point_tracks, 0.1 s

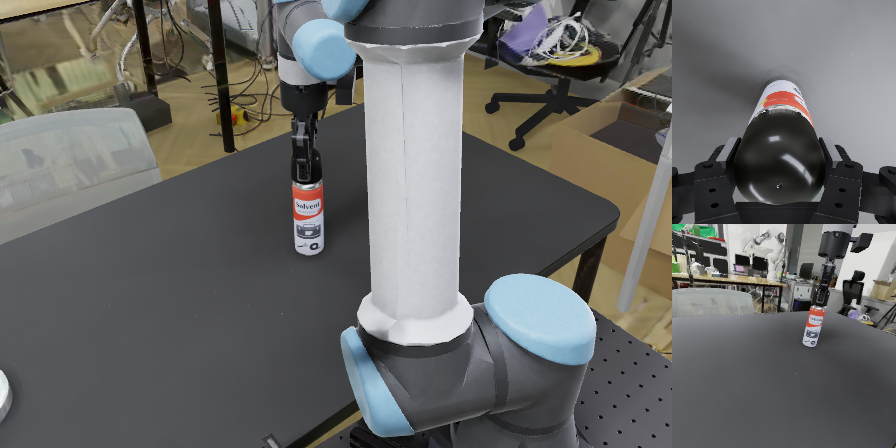R -50 -102 1160, 0 81 59, -8 58 -81, 47. Camera 776, 0 -81 -59
0: (304.3, 96.8, 1.090)
1: (308.4, 152.7, 1.187)
2: (303.7, 173.5, 1.133)

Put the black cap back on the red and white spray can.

0: (305.7, 101.0, 1.093)
1: (308.4, 162.5, 1.174)
2: (306.4, 171.1, 1.152)
